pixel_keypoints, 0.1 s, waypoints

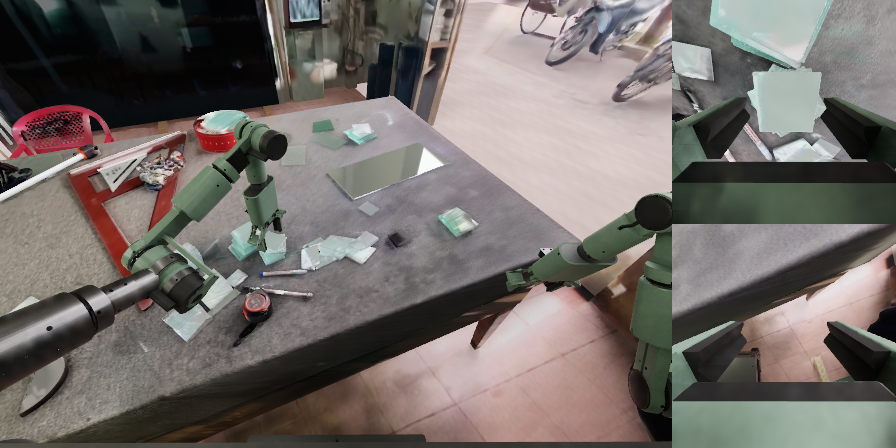R 459 152 696, 0 51 86, 100 1 -1, 75. L -189 45 844, -1 72 70, 39 -64 66, 71. Base. Camera 679, 0 -71 -70

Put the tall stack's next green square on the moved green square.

R724566500671594500710595500 L427472489443502494425538487 B500500500
